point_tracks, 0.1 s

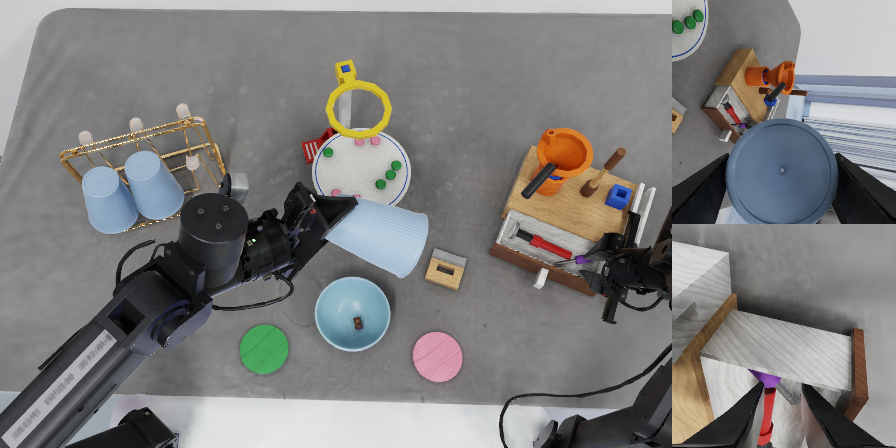R 414 68 969, -24 4 97, -31 94 -12, 21. L 3 -6 699, 78 -31 55, 35 -50 -79, 61. Camera 976, -2 -37 -93
0: (640.8, 267.8, 0.852)
1: (590.2, 253.6, 0.971)
2: (583.6, 277.4, 0.966)
10: (251.9, 253.0, 0.634)
11: (350.8, 200.7, 0.667)
12: (326.6, 235.0, 0.731)

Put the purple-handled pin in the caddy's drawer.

0: (648.8, 265.3, 0.833)
1: (596.1, 251.6, 0.951)
2: (589.6, 275.6, 0.947)
10: (251.9, 253.0, 0.634)
11: (344.2, 210.0, 0.684)
12: (332.4, 226.7, 0.715)
